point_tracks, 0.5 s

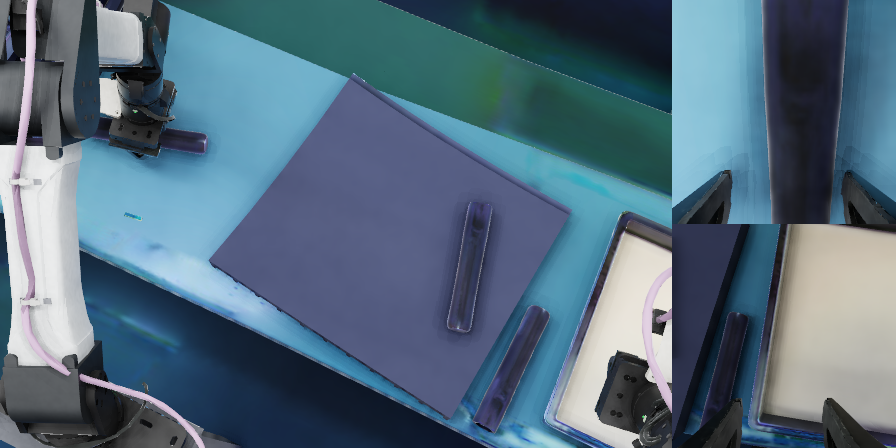R 321 159 746, 14 -18 97, 96 28 -9, 41. L -283 -130 1034, -21 33 92, 17 -91 37, 56. Camera 959, 0 -33 -94
0: (673.3, 424.1, 0.629)
1: (608.1, 363.8, 0.748)
2: (664.7, 381.0, 0.743)
10: (141.5, 95.7, 0.924)
11: (152.5, 114.4, 1.048)
12: (138.6, 158.7, 1.020)

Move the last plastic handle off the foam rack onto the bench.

0: (673.4, 423.9, 0.629)
1: (608.0, 363.8, 0.748)
2: (664.7, 381.1, 0.743)
10: (174.0, 91.3, 0.856)
11: (187.8, 107.3, 0.981)
12: (163.7, 152.4, 0.957)
